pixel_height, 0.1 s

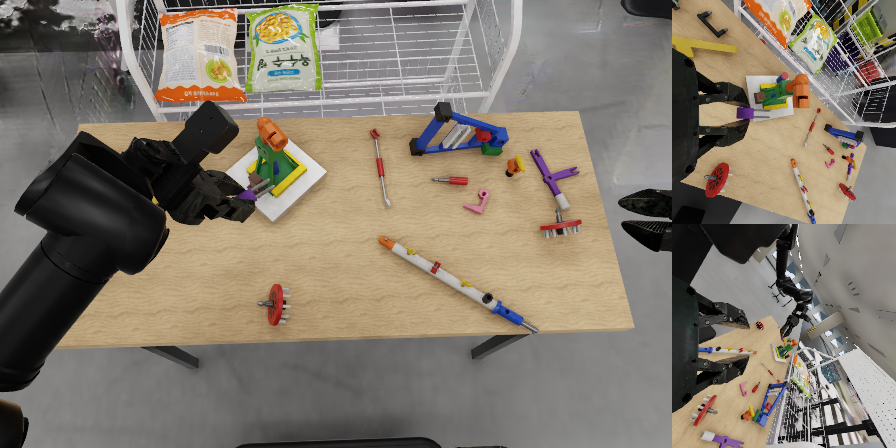R 372 591 259, -93 30 23, 36 48 80, 48. L -147 733 350, 38 87 33, 62 3 -79, 21. Camera 846, 0 92 38, 100 0 0

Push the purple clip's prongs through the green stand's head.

R625215254500500500501 L231195118500493500479
